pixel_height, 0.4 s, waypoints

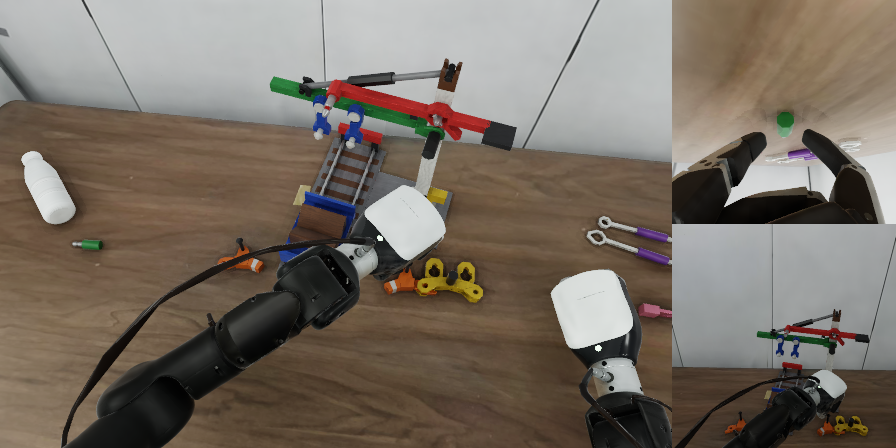R 368 737 250, 63 70 33, -43 -3 90, 30, tips -9 130 178, -6 181 173, -12 129 110, -34 125 105, -51 127 109. L 100 699 313, 9 100 -1, 90 -7 43, 21, tips 52 135 169, 48 178 163, 41 132 105, 62 128 97, 78 128 96. Camera 759, -1 88 47, 100 1 0

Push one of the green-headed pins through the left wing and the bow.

R587311008500500500503t500500500i500500500 L408258060500500500507t500501500i500499500
